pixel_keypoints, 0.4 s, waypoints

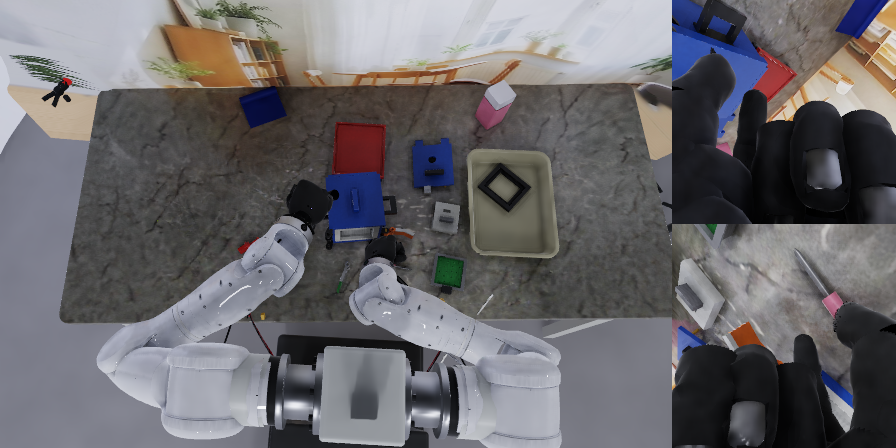R 136 95 1276, 17 36 92, -18 93 -33, 24, tips -9 -126 211, -1 -153 199, -25 -123 111, 3 -113 108, 6 -116 93. L -48 -31 1128, 21 24 95, 28 -94 17, 17, tips 20 141 194, 29 163 184, -4 137 98, 19 125 96, 23 129 78. Camera 1277, 0 -34 -94

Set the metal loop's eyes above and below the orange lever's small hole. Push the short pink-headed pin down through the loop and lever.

R547541531552552527551571530t503497498i502504497 L464456500481466501476493500t501500500i500499499m500500500
